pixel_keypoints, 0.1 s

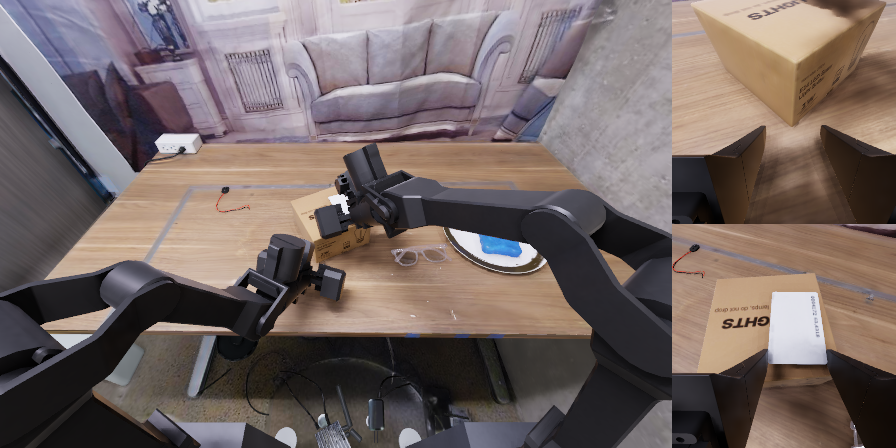R 35 -22 607, -24 2 97, 93 -28 24, 51. L -56 93 613, 27 -17 95, 95 23 -23, 51. Camera 542, -1 -69 -73

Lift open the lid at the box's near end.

R532476512500488509525477509 L454590503492566501462553504
